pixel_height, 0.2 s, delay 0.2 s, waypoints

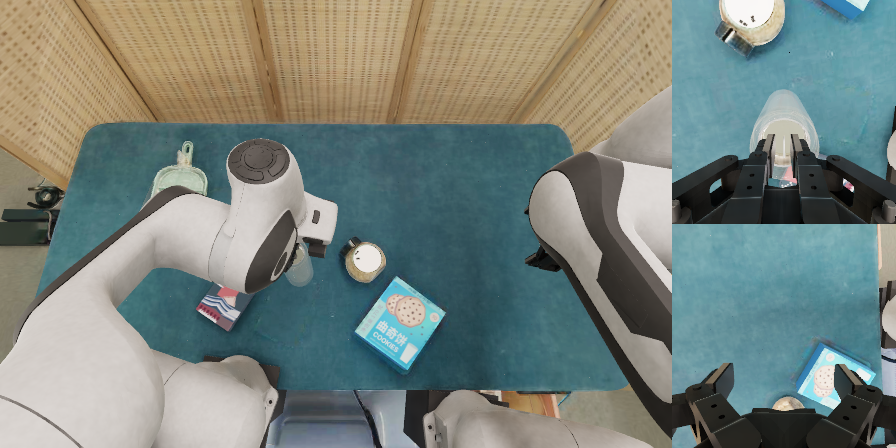R 329 573 205, -3 100 -3, -19 -3 -98, 85. L -87 681 215, 0 100 -1, -17 -1 -99, 15. Camera 875, 0 93 37, 100 0 0

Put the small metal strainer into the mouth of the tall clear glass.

L289243236500500499503
